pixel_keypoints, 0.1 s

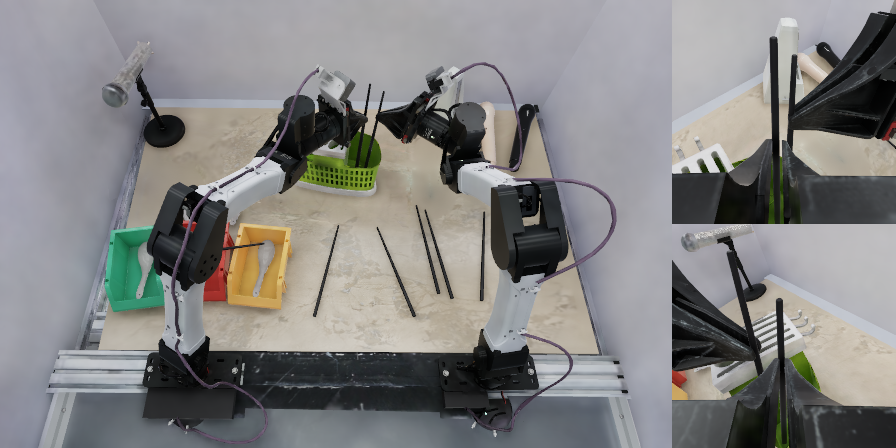R 105 -242 958, -81 -55 20, 53 -56 64, 5. L 56 -235 948, 73 -56 38, 68 59 -44, 5. Camera 975, 0 -47 -88

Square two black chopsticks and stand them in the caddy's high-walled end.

R592387518545347517549341512 L488391526530355524525347521
